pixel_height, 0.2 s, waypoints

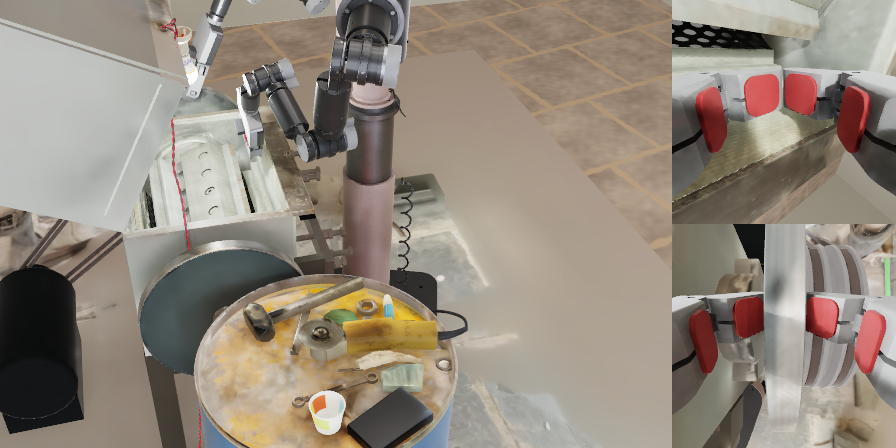R -479 1297 2342, -42 90 -10, -24 0 97, 15. L -257 1350 2145, -9 80 59, -25 -59 77, 0. Base. Head 24 60. Camera 1378, 0 61 79, 100 0 0

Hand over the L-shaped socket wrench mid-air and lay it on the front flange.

R185096081500499500499 L251144029501499500500 B500500500 E499499
